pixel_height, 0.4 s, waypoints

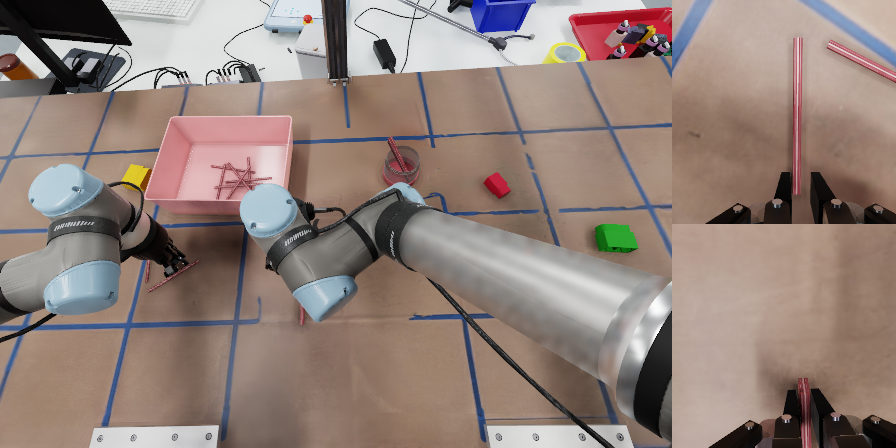R -113 689 194, 0 100 0, 100 0 3, 11. L -387 660 215, 1 100 0, -56 1 83, 15. Camera 704, -5 91 41, 100 5 0

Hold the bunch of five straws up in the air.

R303272014500500500492 L182262036500500500501
